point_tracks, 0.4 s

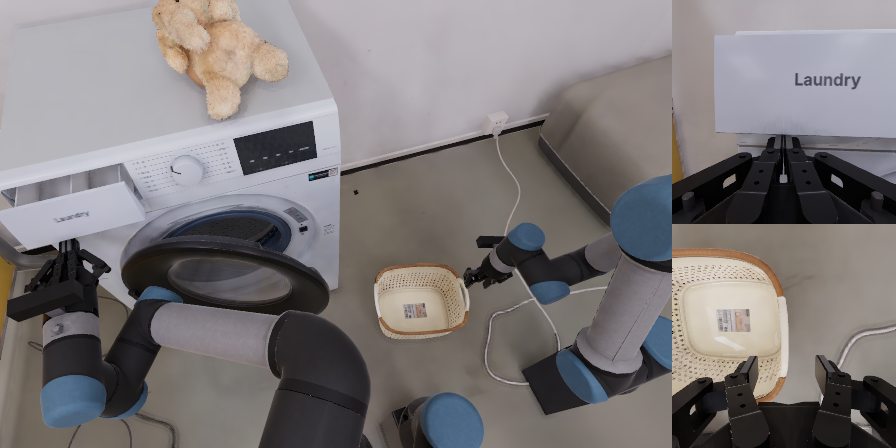R 432 183 1214, -14 53 83, 99 2 15, 51. L -478 41 712, -38 -76 53, 92 -33 20, 1. Camera 1371, 0 -53 -85
0: (496.1, 266.4, 1.114)
1: (466.5, 283.8, 1.209)
2: (488.2, 283.9, 1.219)
10: (71.2, 304.4, 0.648)
11: (75.7, 244.6, 0.714)
12: (63.1, 248.6, 0.710)

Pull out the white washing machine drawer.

0: (496.1, 266.3, 1.114)
1: (466.5, 283.8, 1.209)
2: (488.3, 283.9, 1.220)
10: (71.1, 320.6, 0.633)
11: (75.2, 258.1, 0.699)
12: (63.1, 262.0, 0.695)
